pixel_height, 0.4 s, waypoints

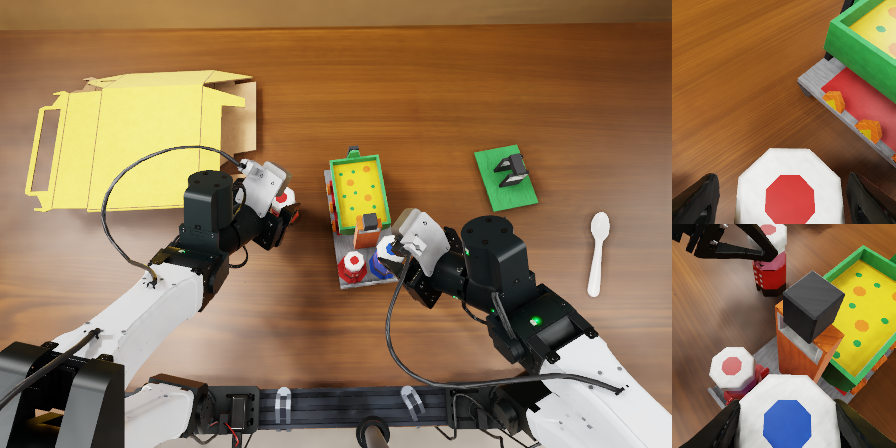R 90 651 169, -64 61 47, 59 0 81, 44. L -94 704 274, 46 62 64, 82 -2 -58, 63. Camera 791, 0 95 31, 100 0 0

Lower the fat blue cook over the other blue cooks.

R393254122498500499489 L280199087500500500501
